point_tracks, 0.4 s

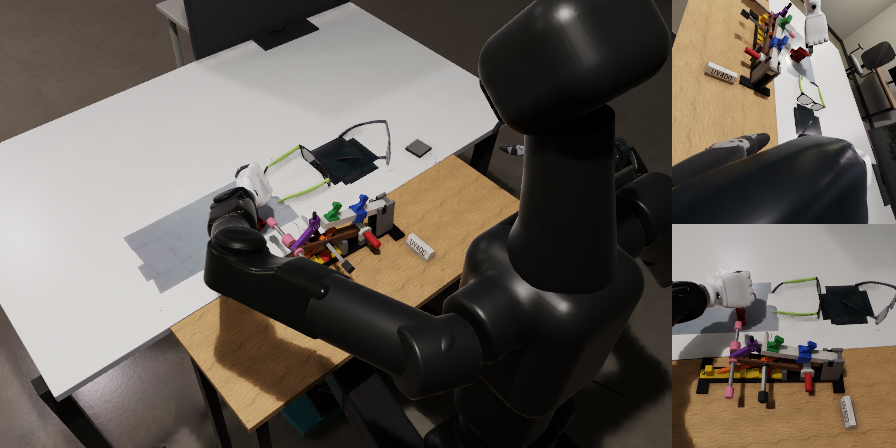R 335 -175 1323, -88 36 31, -40 -91 -8, 26, tips -31 85 170, -32 134 177, -33 99 117, -52 101 114, -69 103 109. L -204 -55 1387, -51 10 86, 70 -53 48, 36, tips -7 84 174, -7 139 185, 6 98 122, 25 101 123, 44 103 122. Camera 1054, 0 -68 -74
0: (554.7, 115.7, 1.286)
1: (501.9, 149.9, 1.325)
2: (493.4, 129.3, 1.321)
3: (-0.031, 0.085, 0.170)
4: (-0.032, 0.134, 0.177)
5: (-0.033, 0.099, 0.117)
6: (-0.052, 0.101, 0.114)
7: (-0.069, 0.103, 0.109)
10: (264.9, 190.7, 1.284)
11: (251.8, 192.2, 1.400)
12: (232.1, 205.2, 1.374)
13: (-0.007, 0.084, 0.174)
14: (-0.007, 0.139, 0.185)
15: (0.006, 0.098, 0.122)
16: (0.025, 0.101, 0.123)
17: (0.044, 0.103, 0.122)

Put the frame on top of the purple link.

0: (554.7, 115.7, 1.286)
1: (502.4, 151.2, 1.325)
2: (492.8, 128.0, 1.321)
4: (-0.032, 0.133, 0.176)
10: (263.2, 193.7, 1.296)
11: (251.2, 194.7, 1.414)
12: (230.0, 208.6, 1.385)
13: (-0.007, 0.085, 0.174)
14: (-0.007, 0.138, 0.185)
